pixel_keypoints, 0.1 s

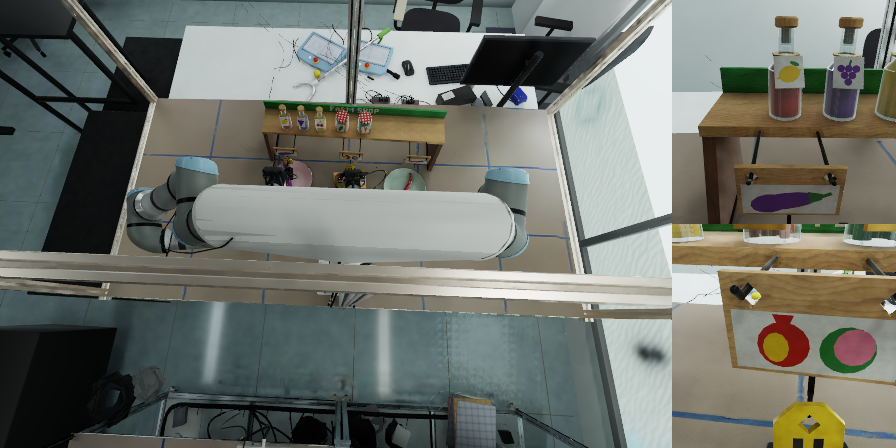R 74 -280 1564, -4 -68 73, 100 -6 0, 44. L -262 -289 1439, 6 -77 64, 100 6 -3, 62. Camera 1540, -1 -29 -96

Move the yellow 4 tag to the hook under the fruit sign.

R516438502510419502519418502 L441436500455411500437410500
